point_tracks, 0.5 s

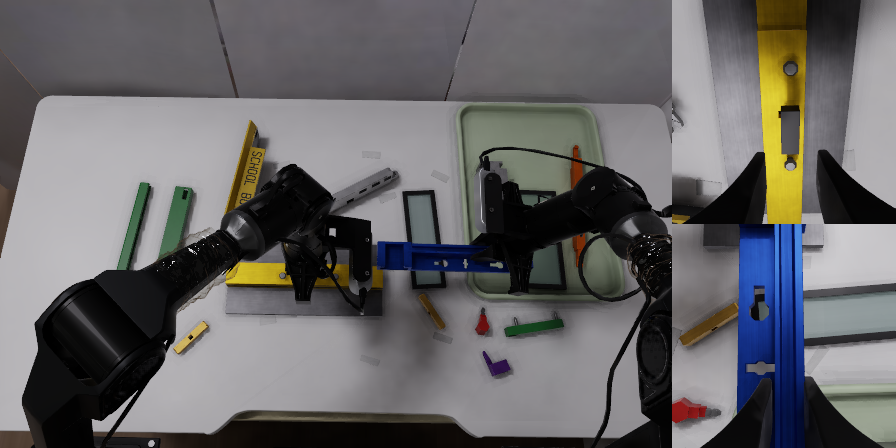R 215 39 866, -50 30 81, 3 -93 36, 14. L -42 55 857, 0 38 93, -2 93 -38, 26. Camera 929, 1 -37 -93
0: (540.5, 226.7, 0.769)
1: (478.6, 260.9, 0.860)
2: (477.3, 239.3, 0.872)
10: (304.3, 231.7, 0.746)
11: (307.7, 275.6, 0.849)
12: (308.8, 246.6, 0.866)

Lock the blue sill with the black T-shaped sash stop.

0: (540.4, 227.2, 0.769)
1: (478.2, 257.0, 0.863)
2: (477.4, 244.4, 0.870)
10: (303.9, 239.8, 0.769)
11: (307.1, 281.4, 0.872)
12: (308.3, 253.4, 0.889)
